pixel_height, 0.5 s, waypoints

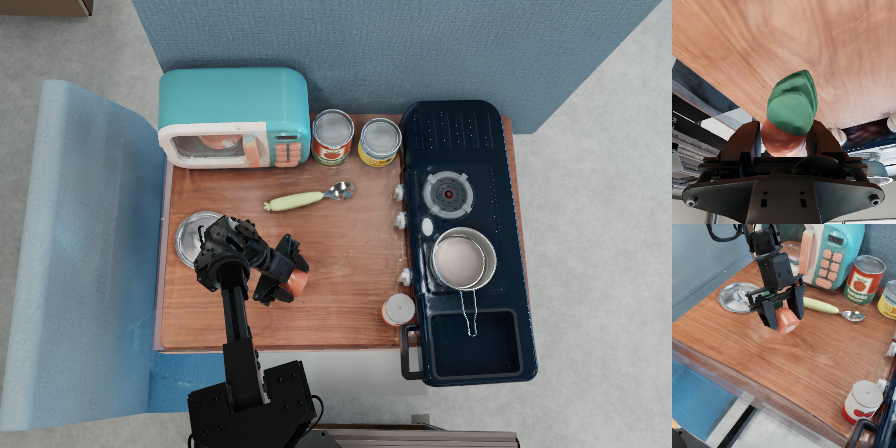R -10 823 138, 54 81 -23, 43 -4 90, 37. Camera 911, 6 96 26, 100 -6 0

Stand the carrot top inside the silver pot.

R371267104533508557463
